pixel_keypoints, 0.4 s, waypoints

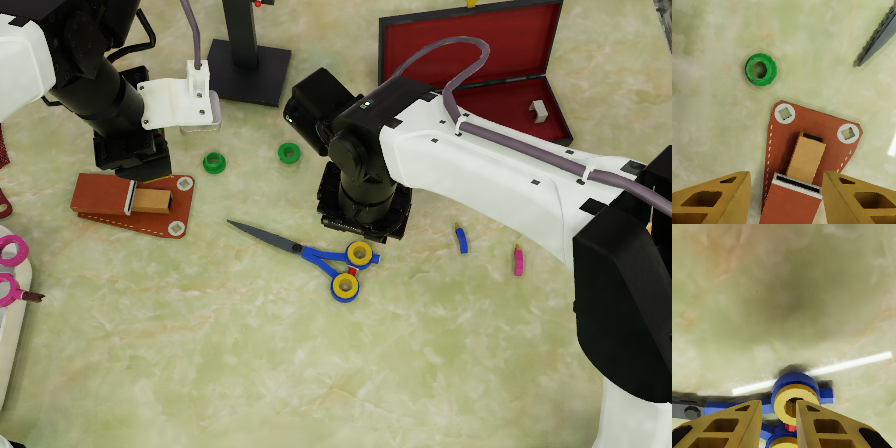R 27 3 722, -4 34 94, 96 27 -6, 17. L -207 -86 686, 15 28 95, 22 93 -31, 36. Camera 707, 4 -42 -91

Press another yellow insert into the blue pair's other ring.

R534451491510514488542530485 L263314481321416488315356484
